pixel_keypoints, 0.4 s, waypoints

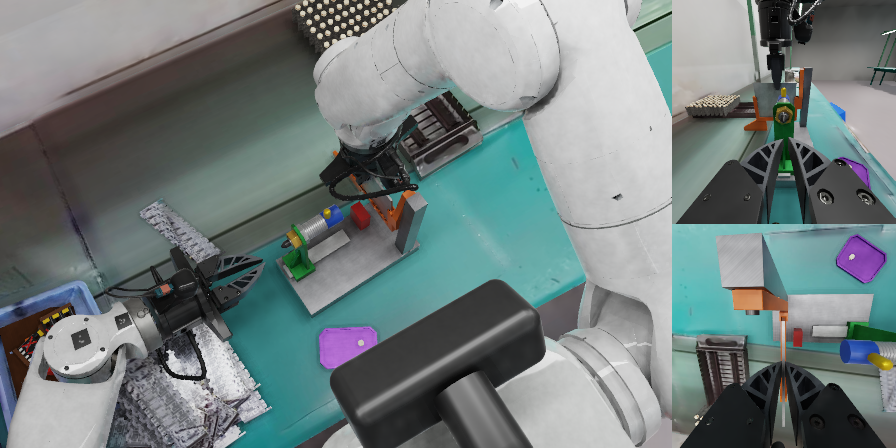R 47 -79 986, 8 30 95, -83 55 -10, 3. L -114 60 962, 81 -42 42, 56 78 -30, 16. Camera 1071, 0 -36 -93

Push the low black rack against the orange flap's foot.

R528368500542410501522430499 L345621500426575501415550499
